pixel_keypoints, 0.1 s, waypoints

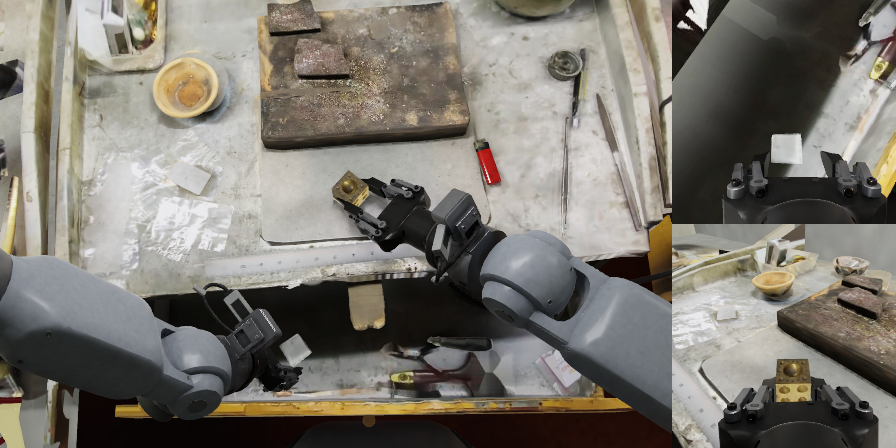R 21 -44 891, -62 -36 70, 66 -73 20, 36. L -74 204 1013, 33 13 94, 58 76 -31, 58. Camera 851, -6 -32 -95

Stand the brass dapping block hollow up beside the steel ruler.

R577498501498480498534421503 L421703523467724522440665521
